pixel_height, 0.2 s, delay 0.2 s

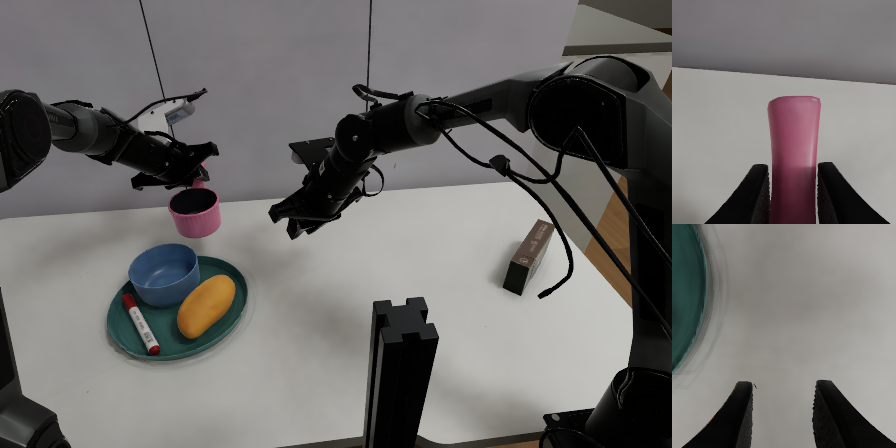R -57 437 561, -43 87 25, 76 20 62, 26. L -260 424 700, 27 70 66, 91 -40 6, 20. Camera 563, 0 61 79, 100 0 0

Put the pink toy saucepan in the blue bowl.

R301228126500500500501 L192195135502540500481
